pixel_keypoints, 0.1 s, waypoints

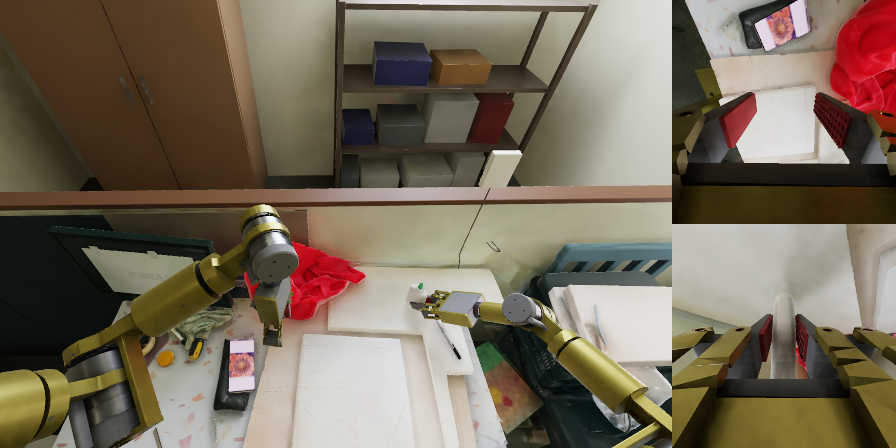R 256 243 993, -55 10 83, -68 51 -52, 24. L -126 244 744, -2 70 71, 16 -70 70, 63. Base. Camera 983, 2 -70 -72

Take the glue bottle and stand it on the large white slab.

R614623500585611498579622502 L438616532449631530438683526
